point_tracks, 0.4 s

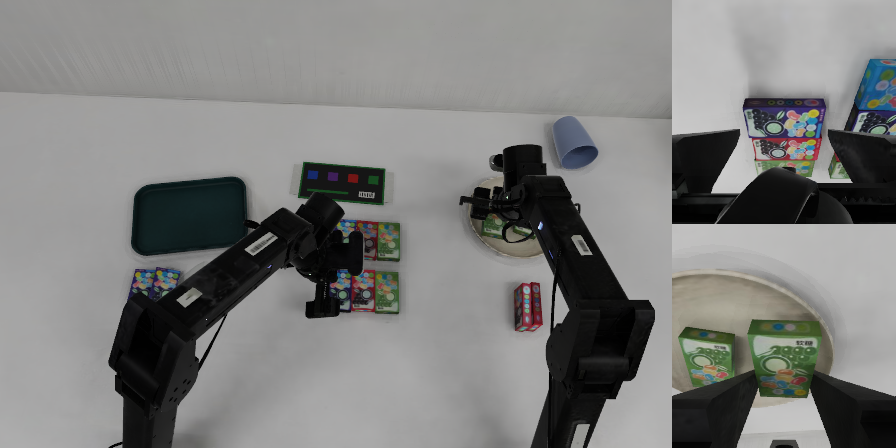R 324 -24 968, 7 8 99, -98 -18 8, 45. L 0 115 899, 36 46 81, 4 -88 48, 87. Camera 883, 1 -48 -88
0: (513.4, 205.2, 0.849)
1: (511.7, 215.1, 0.966)
2: (479.5, 209.3, 0.971)
10: (310.7, 260.1, 0.801)
11: (337.3, 259.3, 0.925)
12: (335.0, 312.6, 0.874)

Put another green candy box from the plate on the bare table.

0: (494.3, 226.5, 0.820)
1: (492.9, 232.7, 0.938)
2: (462.5, 227.9, 0.942)
10: (287.7, 272.0, 0.763)
11: (306.1, 267.5, 0.892)
12: (302.0, 324.7, 0.845)
